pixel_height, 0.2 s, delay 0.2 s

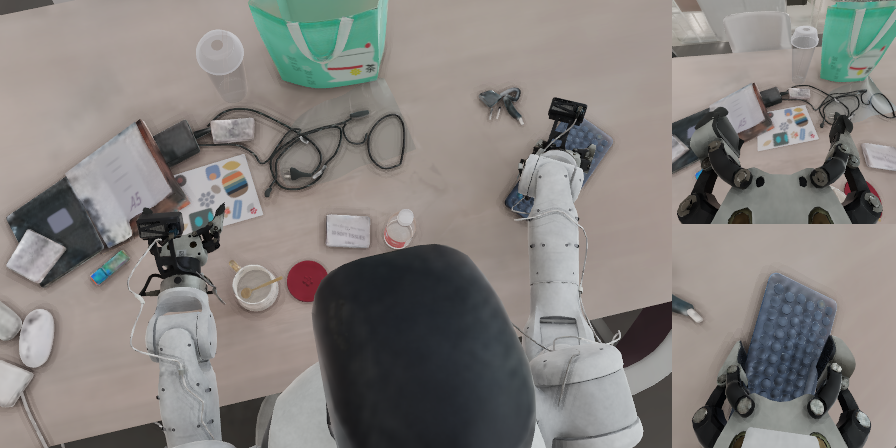R 494 1312 479, 41 74 53, 90 -25 -35, 101. L -270 1116 297, -9 27 96, 99 -1 10, 120. Camera 1332, 0 97 23, 100 0 0

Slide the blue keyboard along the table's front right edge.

R577154017499508500499
